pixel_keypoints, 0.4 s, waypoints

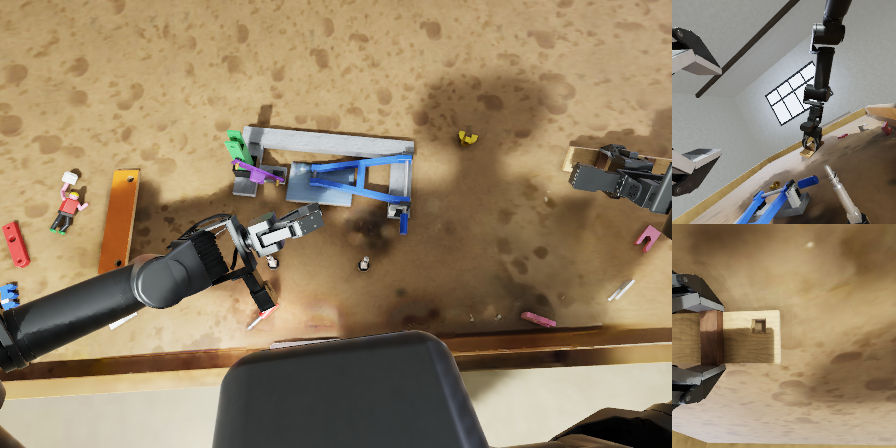R 601 -135 898, 10 -40 91, 11 -90 -41, 56. L -29 -18 685, 93 -35 -2, -6 -22 97, 79. Camera 848, 0 -31 -95

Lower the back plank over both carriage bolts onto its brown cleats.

R798431483762427482772388489 L420522500484477503485494495
